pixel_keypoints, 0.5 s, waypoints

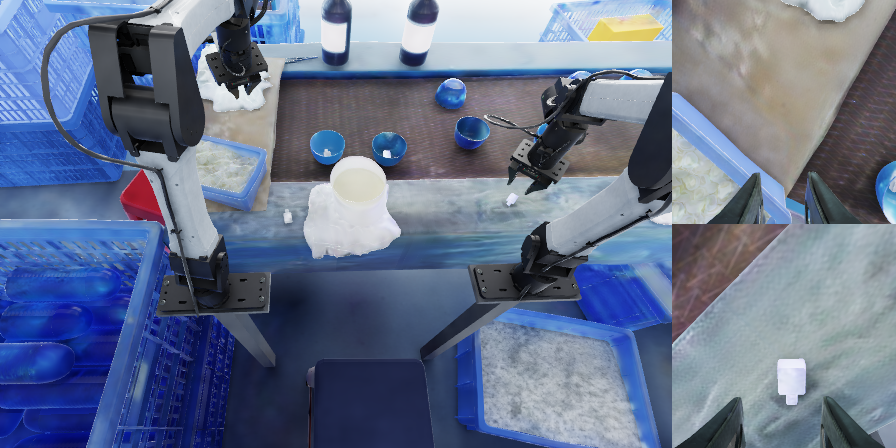R 419 -90 804, -4 49 87, 78 56 -28, 40. L -203 -284 753, -18 28 94, 87 -40 28, 23. Camera 688, 3 -50 -87

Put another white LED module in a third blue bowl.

R712390500671434499695454498 L334220449356280457339289457
